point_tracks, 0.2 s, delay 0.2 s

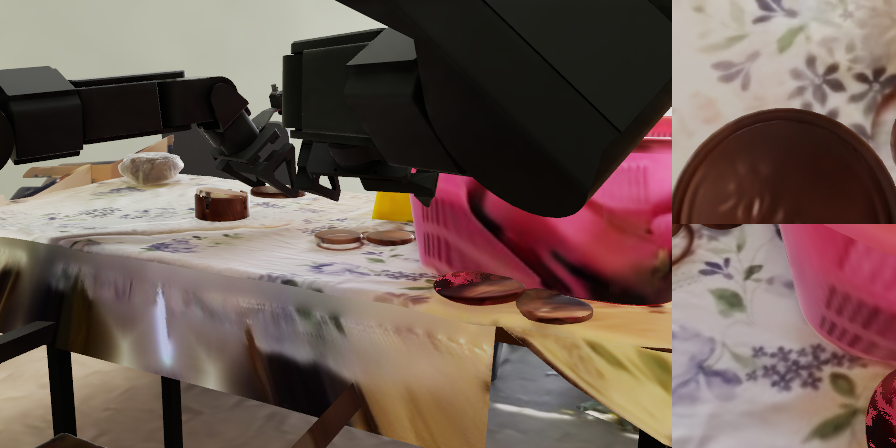R 48 -33 801, 26 48 84, 94 7 -33, 100. L -91 -57 1108, 48 68 55, 65 15 -75, 81. Camera 250, 0 -98 -21
0: (353.9, 127.8, 0.701)
1: (328.5, 190.3, 0.821)
2: (435.2, 196.8, 0.781)
10: (229.9, 125.2, 1.042)
11: (295.5, 190.0, 1.070)
12: (255.6, 182.2, 1.146)

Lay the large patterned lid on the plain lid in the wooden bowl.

0: (353.9, 127.8, 0.701)
1: (328.3, 190.2, 0.821)
2: (435.4, 196.7, 0.781)
10: (179.8, 91.4, 1.049)
11: (239.3, 154.3, 1.095)
12: (218.1, 150.5, 1.140)
